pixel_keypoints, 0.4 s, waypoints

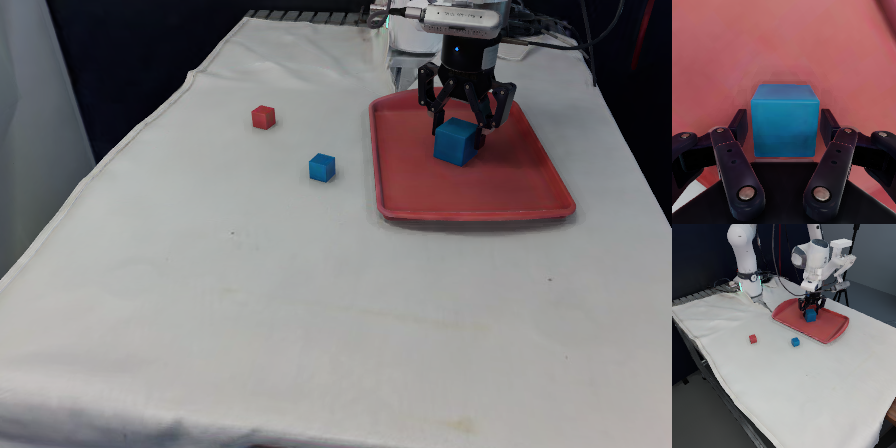R 184 -131 848, 1 80 60, -78 -37 51, 67. Camera 447, -2 -80 -60

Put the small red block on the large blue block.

R613199475629333478580311476
